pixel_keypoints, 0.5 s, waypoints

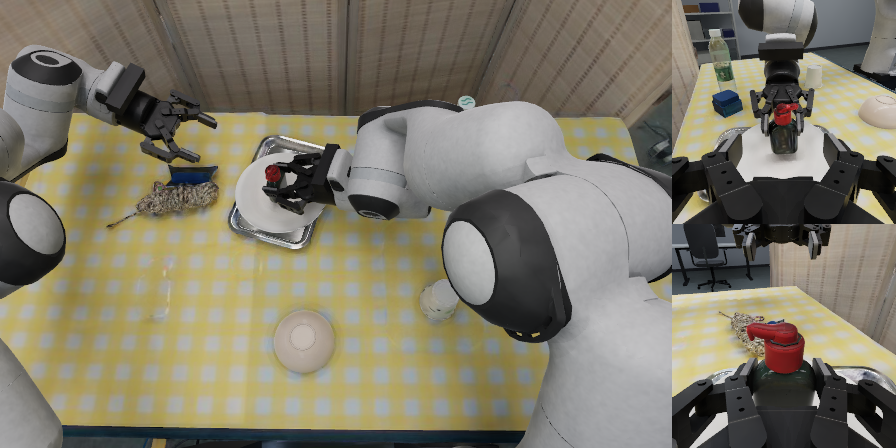R -127 -94 919, -91 -14 40, 31 -87 38, 48. L -259 -164 858, 90 39 18, -31 88 -36, 72. Camera 898, 0 -40 -92

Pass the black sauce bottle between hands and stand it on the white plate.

R492447522440447530445430513 L311333507360401504380345506
